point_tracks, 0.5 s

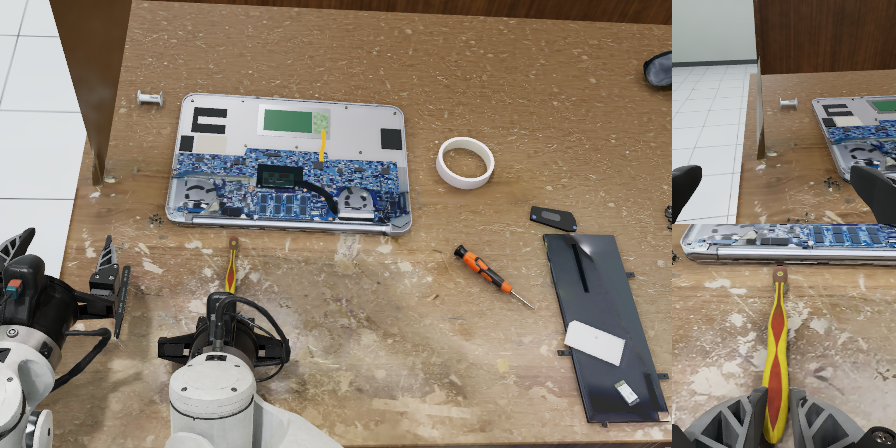R -136 122 915, -9 -29 95, 99 3 10, 14. L -305 23 828, 3 -64 76, 99 12 6, 82. Camera 850, 10 -55 -83
0: (221.3, 366.3, 0.800)
1: (214.0, 321.0, 0.913)
2: (240.9, 321.4, 0.916)
10: (30.7, 322.9, 0.736)
11: (113.4, 249.3, 0.831)
12: (22.2, 238.5, 0.825)

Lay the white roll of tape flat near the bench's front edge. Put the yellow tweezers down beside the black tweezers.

0: (221.1, 365.2, 0.799)
1: (205.4, 319.6, 0.910)
2: (249.1, 320.5, 0.916)
